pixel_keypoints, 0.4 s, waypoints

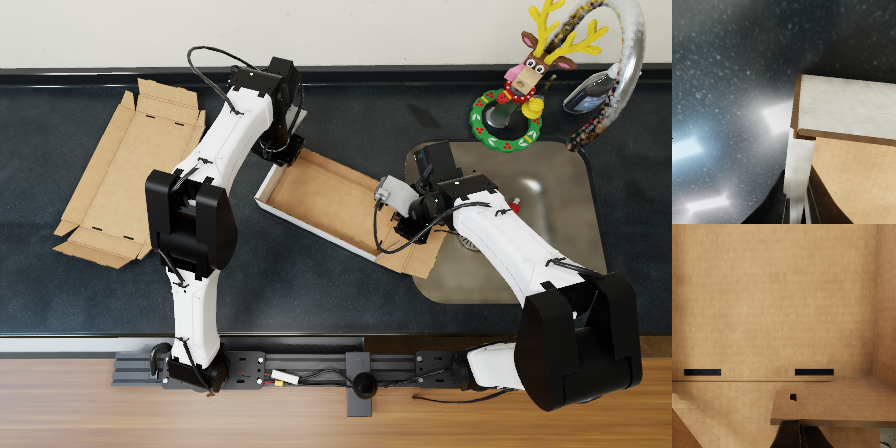R 134 -5 762, -29 16 94, 43 -86 28, 0. L -124 -140 797, -3 28 96, 90 43 -9, 8. Camera 780, -1 -26 -96

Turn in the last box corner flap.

R612478406573499422581477425 L437365502448410502440405501
